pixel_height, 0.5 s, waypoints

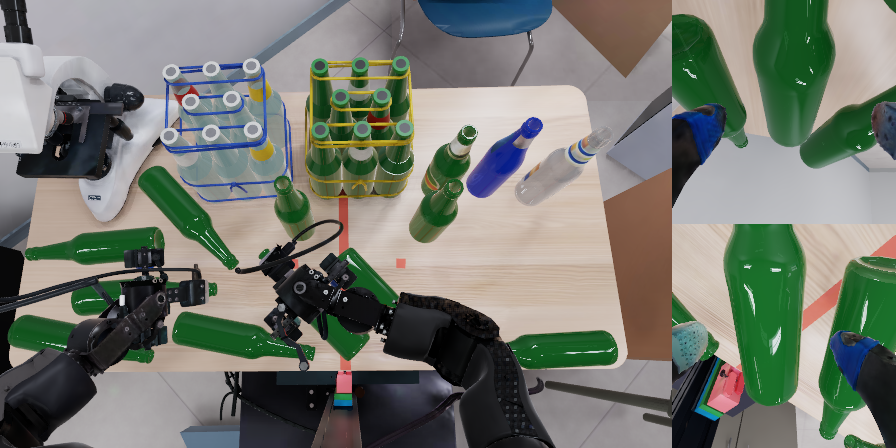R -56 776 56, 0 100 1, 70 0 71, 84. L -360 778 65, -41 91 11, 8 15 -99, 91. Camera 873, -2 97 25, 100 2 0

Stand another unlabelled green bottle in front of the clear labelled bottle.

R316307036499500499509 L146296094500500500501
